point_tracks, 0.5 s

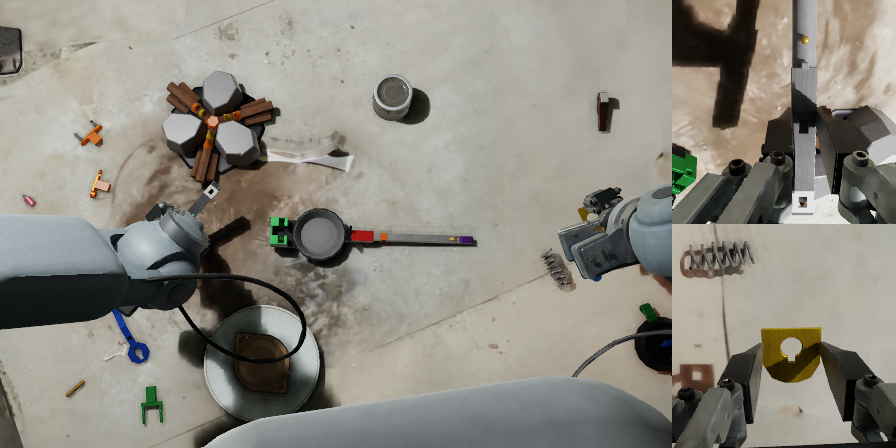R 367 -7 1105, 3 -7 100, -42 -91 -5, 39. L -222 -6 1149, -7 -18 98, -74 -65 -17, 15. Camera 1204, 0 -20 -98
0: (621.8, 224.7, 0.985)
1: (601.9, 237.6, 1.106)
2: (585.3, 200.1, 1.103)
10: (175.5, 234.9, 1.031)
11: (177.1, 211.9, 1.146)
12: (195.3, 227.3, 1.152)

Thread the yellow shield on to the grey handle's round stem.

0: (606.1, 227.8, 0.968)
1: (578.1, 217.9, 1.088)
2: (568.6, 207.9, 1.085)
10: (206.8, 215.2, 1.025)
11: (207.8, 206.0, 1.143)
12: (220.7, 210.8, 1.145)
